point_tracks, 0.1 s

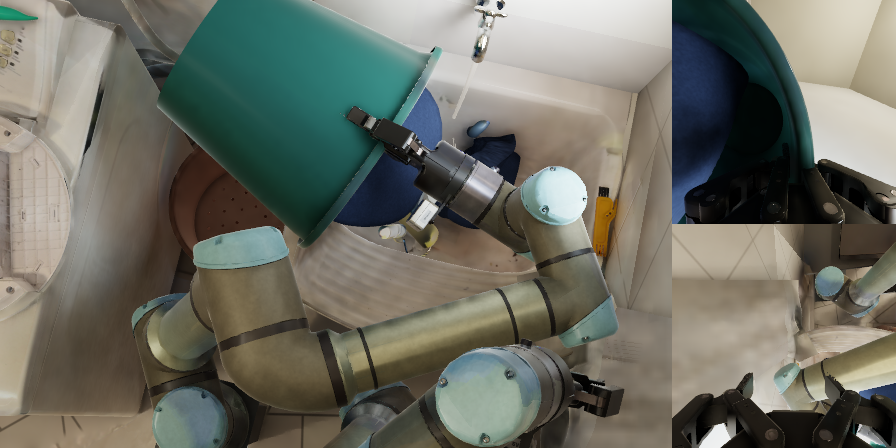R 241 167 1006, 40 10 91, -88 -22 41, 88. L 30 -149 1282, -84 -54 0, 3 -5 -100, 6. Camera 1895, 0 -20 -98
0: (534.0, 384.0, 0.897)
1: (606.3, 391.8, 0.984)
2: (509.3, 363.6, 1.029)
10: (430.1, 163.6, 1.282)
11: (357.9, 115.5, 1.269)
12: (356.9, 118.5, 1.295)

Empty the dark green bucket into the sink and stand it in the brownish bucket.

0: (534.1, 383.8, 0.897)
1: (606.5, 391.8, 0.984)
2: (509.5, 363.5, 1.029)
10: (432.2, 169.4, 1.288)
11: (361.4, 120.7, 1.273)
12: (360.0, 122.7, 1.292)
